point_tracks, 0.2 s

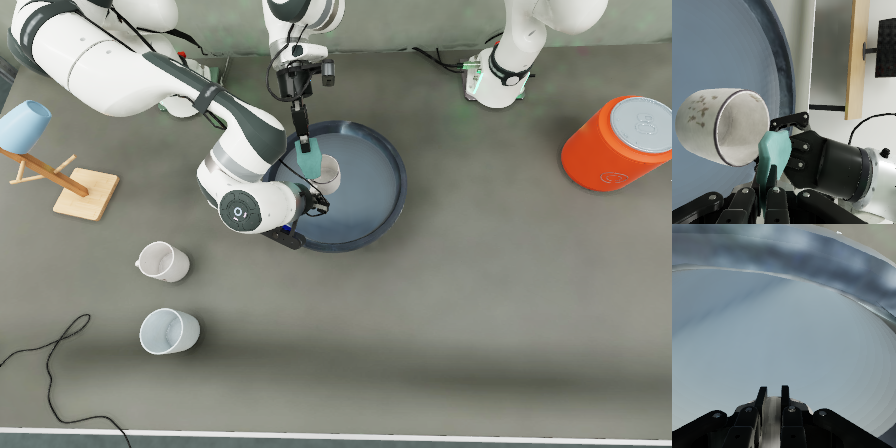R -55 -72 865, 28 -15 95, -89 -40 20, 15. L -73 -181 795, 15 97 20, 3 20 -98, 7. Camera 936, -5 -34 -94
0: (296.5, 199.6, 0.751)
1: (320.6, 198.8, 0.862)
2: (308.6, 193.5, 0.869)
10: (296.6, 94.8, 0.771)
11: (305.0, 147.5, 0.782)
12: (305.7, 147.7, 0.809)

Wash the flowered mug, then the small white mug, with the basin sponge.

0: (297.0, 198.3, 0.750)
1: (318.3, 196.6, 0.862)
2: (311.4, 193.6, 0.866)
10: (295.4, 95.1, 0.772)
11: (304.0, 147.8, 0.787)
12: (304.5, 147.9, 0.806)
